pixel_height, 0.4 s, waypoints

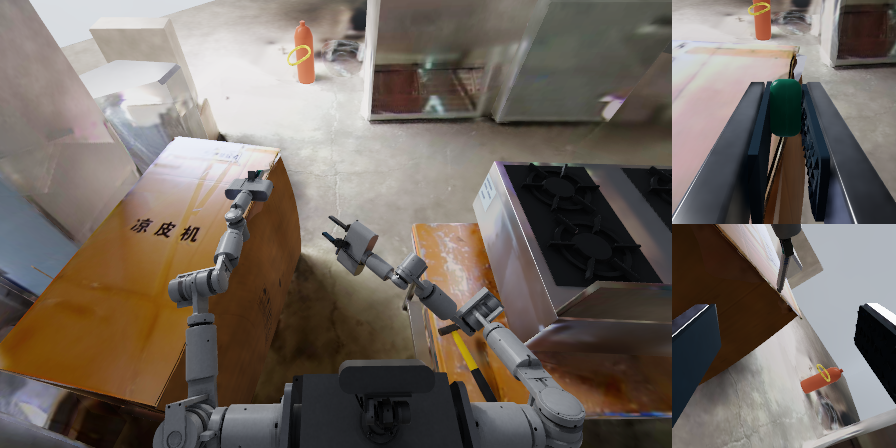R -28 858 678, -67 7 74, 34 -85 40, 60. L -323 874 977, 8 26 96, 100 -1 -8, 11. Camera 1106, 0 78 63, 100 0 0

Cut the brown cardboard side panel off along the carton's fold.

R329227250501500500500 L261174222506497497489
